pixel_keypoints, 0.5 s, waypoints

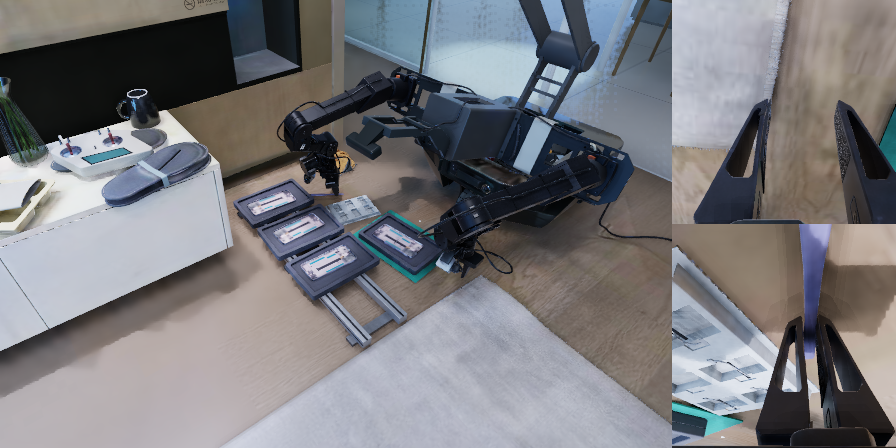R -2 -121 1656, 20 74 64, 6 -66 75, 7. L 356 137 1266, 0 75 66, -69 -48 54, 33. Camera 1024, 0 -75 -66

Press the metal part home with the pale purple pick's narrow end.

R507407453511450458511446453 L628525501612561502629577498
